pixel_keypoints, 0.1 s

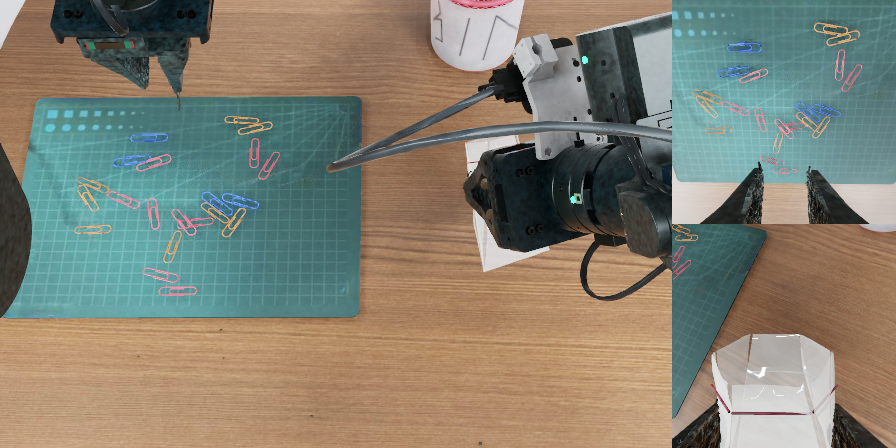R 124 -29 726, -37 -6 93, 91 -24 35, 48. L -130 -111 724, 3 48 87, 100 0 -4, 23. Camera 715, -3 -50 -87

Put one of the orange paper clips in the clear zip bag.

R764493515610498496673450503 L290119500350275500299275500
